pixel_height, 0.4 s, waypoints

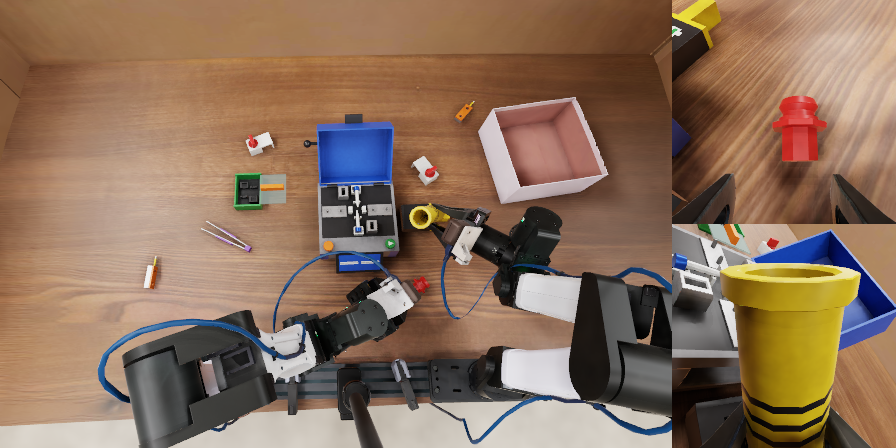R 192 693 242, -78 24 58, 36 -59 72, 34. L 125 747 97, 70 54 46, 55 1 -84, 48. Camera 787, 0 95 31, 100 0 0

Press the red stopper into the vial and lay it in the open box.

R434215094500500500488 L401294035500500500501
